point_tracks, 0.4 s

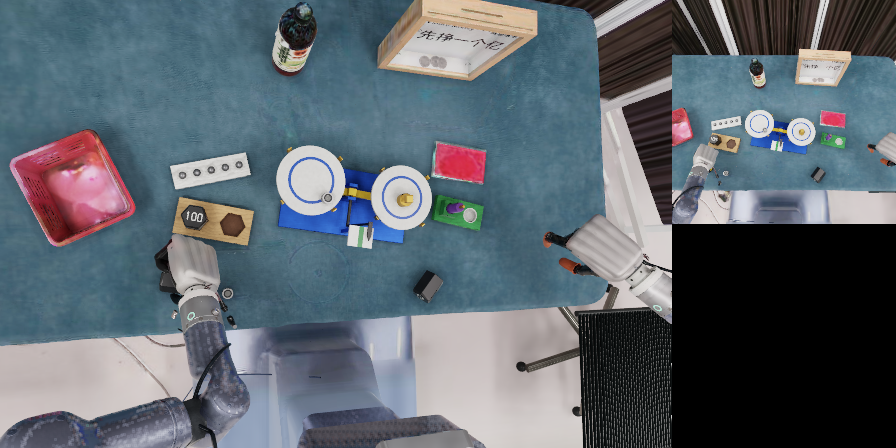R 417 55 872, -42 23 88, -69 -71 -14, 35, tips -14 95 124, -27 129 139, -29 76 89, -43 78 74, -58 79 61. L -280 100 819, -46 39 79, 4 -89 46, 50, tips 8 88 128, 26 130 145, 23 80 76, 40 82 68, 57 81 60. Camera 894, 25 -5 -97
0: (616.4, 240.5, 0.767)
1: (565.0, 263.1, 0.876)
2: (547.1, 242.9, 0.868)
3: (-0.014, 0.095, 0.124)
4: (-0.027, 0.129, 0.139)
5: (-0.029, 0.076, 0.089)
6: (-0.043, 0.078, 0.074)
7: (-0.058, 0.079, 0.061)
10: (193.0, 257.7, 0.723)
11: (182.3, 262.1, 0.835)
12: (174.5, 299.2, 0.802)
13: (0.008, 0.088, 0.128)
14: (0.026, 0.130, 0.145)
15: (0.023, 0.080, 0.076)
16: (0.040, 0.082, 0.068)
17: (0.057, 0.081, 0.060)

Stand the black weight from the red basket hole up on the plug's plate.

0: (616.4, 240.5, 0.766)
1: (565.8, 264.0, 0.876)
2: (546.2, 242.0, 0.868)
10: (214.5, 263.9, 0.738)
11: (188.0, 261.1, 0.839)
12: (178.3, 301.4, 0.804)
